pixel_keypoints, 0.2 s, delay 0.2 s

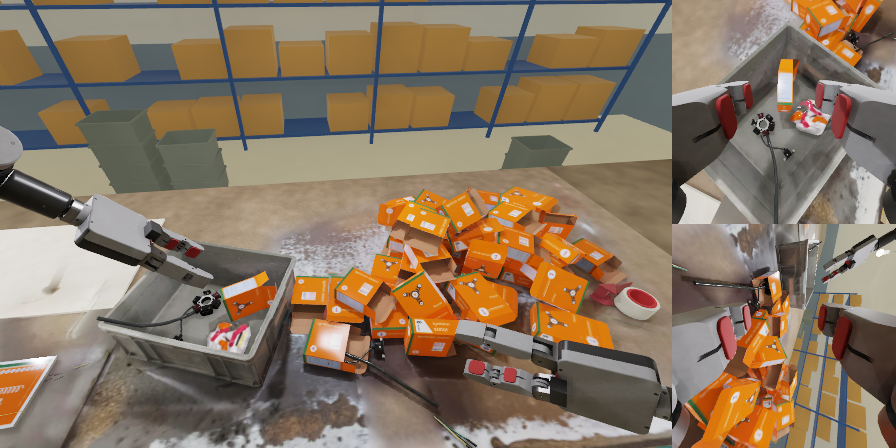R 266 259 596, -79 -2 61, -32 -85 -43, 106. L -345 108 744, 51 46 72, 47 55 -69, 99. Base. Camera 787, 0 -78 -63

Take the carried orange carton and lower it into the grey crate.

R699716500633716498625659503 L309510448361567448354520461 B500500500
